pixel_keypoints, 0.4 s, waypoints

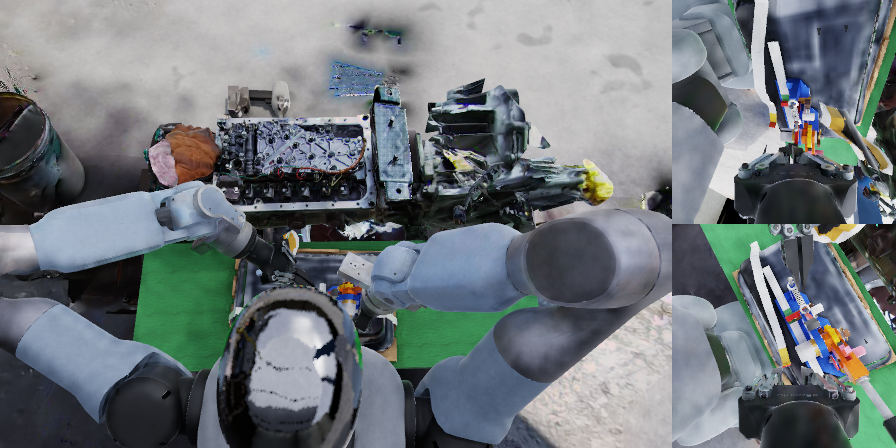R 42 202 1064, -20 42 88, 45 -76 47, 28. L -52 128 1052, 67 52 54, 20 -82 54, 5. Camera 1726, 1 -38 -92

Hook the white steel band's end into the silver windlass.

R518645535515677539519648532 L432551500476587499473599502
